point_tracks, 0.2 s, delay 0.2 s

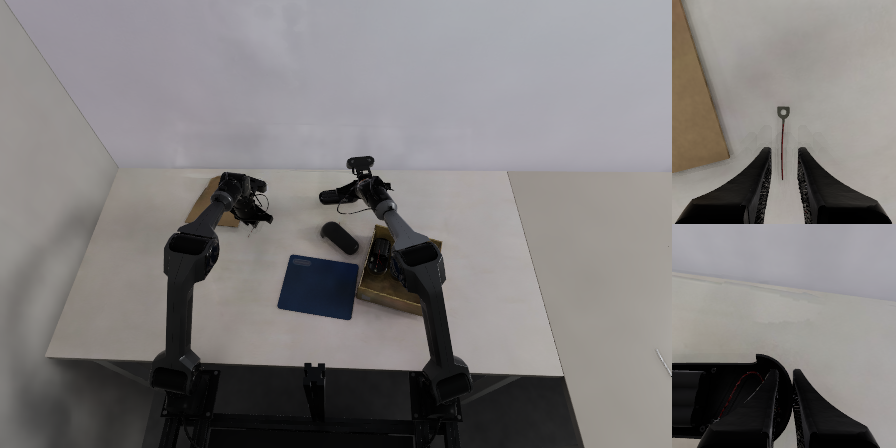R 76 -118 1221, -10 -14 98, 99 -10 9, 10. L -265 -6 1201, 1 46 89, 93 31 -18, 19. Camera 1053, 2 -54 -84
0: (366.6, 189.0, 1.103)
1: (355.2, 187.6, 1.220)
2: (364.2, 186.8, 1.222)
10: (243.0, 202.7, 1.095)
11: (257.3, 224.1, 1.198)
12: (246.3, 220.3, 1.205)

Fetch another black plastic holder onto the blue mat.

0: (366.8, 187.0, 1.079)
1: (355.5, 187.6, 1.196)
2: (361.7, 186.6, 1.198)
10: (243.0, 202.7, 1.095)
11: (257.3, 224.2, 1.198)
12: (246.3, 220.3, 1.205)
